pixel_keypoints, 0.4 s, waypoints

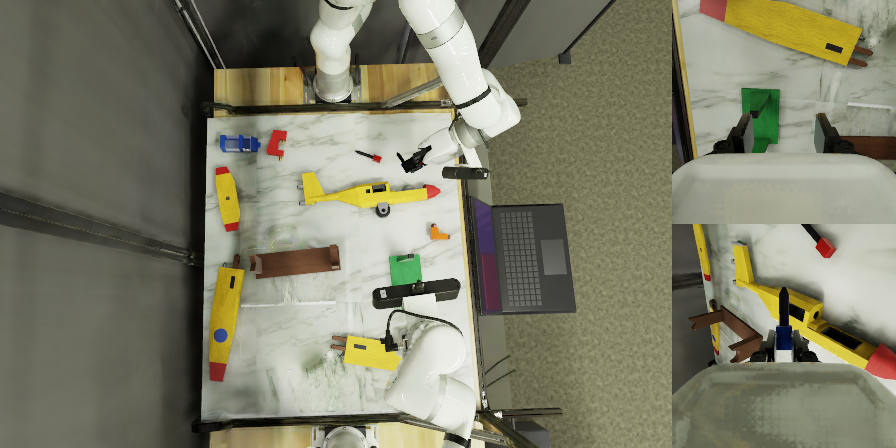R 202 -157 1175, -66 36 65, 68 -6 73, 16. L 167 247 973, -1 17 99, -99 12 -3, 55. Camera 1284, 0 -17 -98

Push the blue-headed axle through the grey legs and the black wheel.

R602400525562431513566436502 L584671500555667500591660500
